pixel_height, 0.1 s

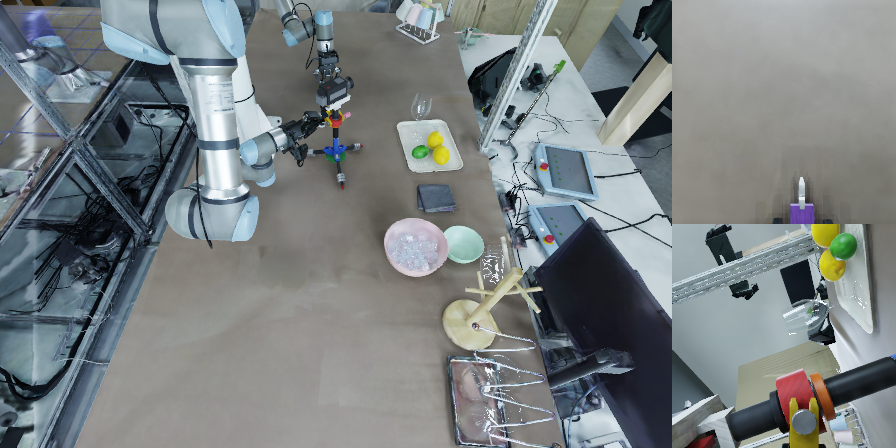R -44 789 1027, 80 -1 60, -20 94 28, 18. L -38 993 1507, 5 96 -27, -98 0 -19, 29. Camera 1009, 0 82 58, 100 0 0

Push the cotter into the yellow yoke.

R324117220500500500482 L328089016500500500497
